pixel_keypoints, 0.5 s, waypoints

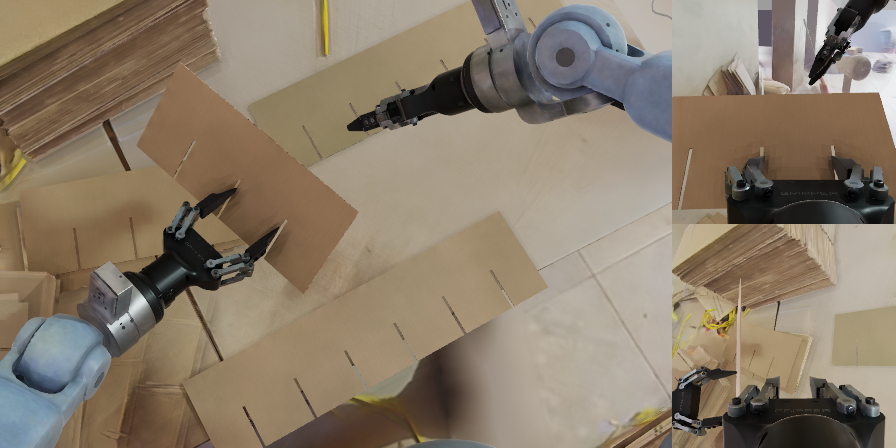R 33 -123 1122, -70 17 69, 63 -30 71, 33. L -102 -16 1145, 67 -55 51, 72 65 -24, 74. Camera 1292, 0 -31 -95

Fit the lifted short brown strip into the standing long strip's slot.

R571340485477391474499381476 L352560513452520503410447500
